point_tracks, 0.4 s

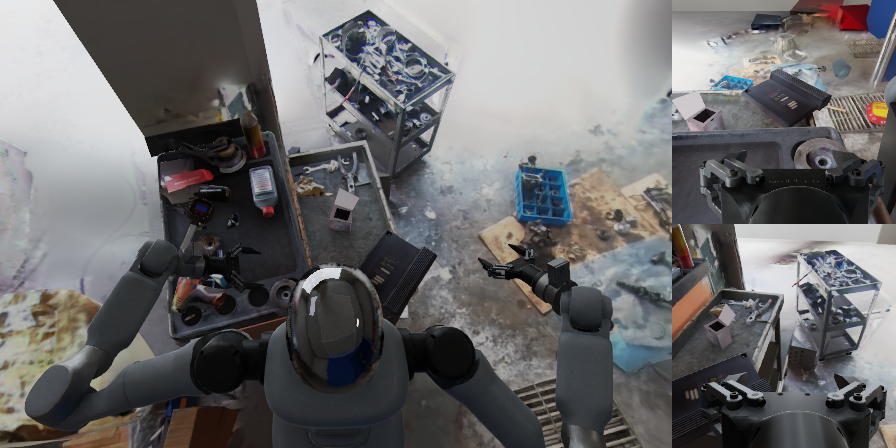R 450 77 1117, -34 -38 86, 91 -36 20, 102. L -218 135 1168, 81 13 57, 18 87 -47, 102. Camera 1198, -1 -46 -89
0: (525.0, 271.2, 1.014)
1: (475.4, 259.1, 1.104)
2: (510.6, 243.1, 1.129)
10: (224.0, 266.1, 1.100)
11: (265.1, 288.0, 1.140)
12: (261.2, 250.7, 1.197)

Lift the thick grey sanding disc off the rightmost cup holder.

10: (235.5, 275.7, 1.122)
11: (266.2, 309.2, 1.148)
12: (275.3, 271.7, 1.211)
